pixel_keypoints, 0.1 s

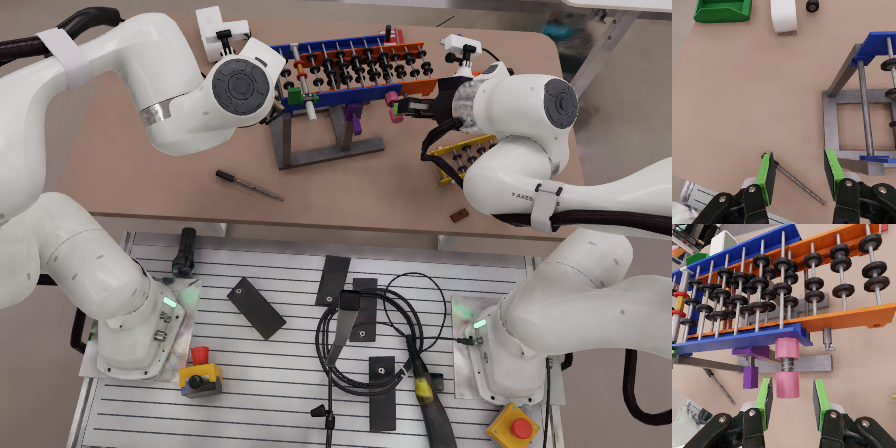R 143 -225 978, -50 -17 85, 86 0 51, 38. L -181 -224 931, -19 -16 97, 95 -26 14, 46. Camera 1010, 1 -40 -92

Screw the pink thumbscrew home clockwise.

R630311486580320499602320490 L439353503445355503414351496
